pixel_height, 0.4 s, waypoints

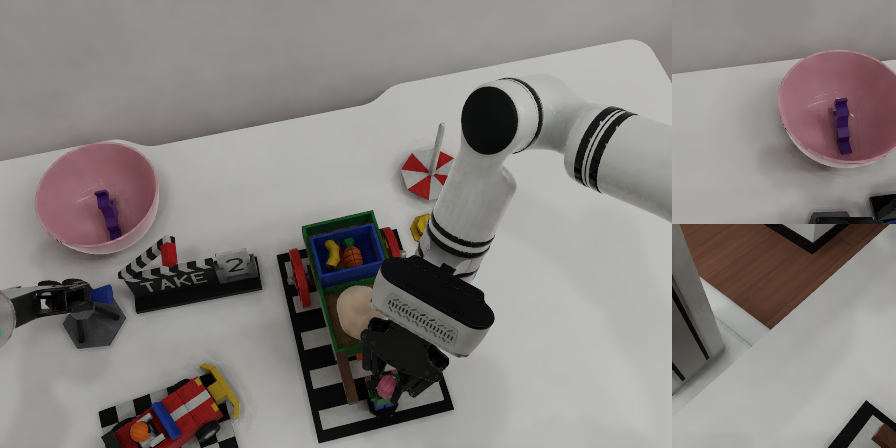R 55 719 186, -26 87 -42, -86 -1 51, 20. L -296 656 262, -4 86 50, 100 -1 8, 59. Camera 804, 0 89 46, 100 0 0

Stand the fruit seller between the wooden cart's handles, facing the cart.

R388385085500499501512 L045294148500500500501
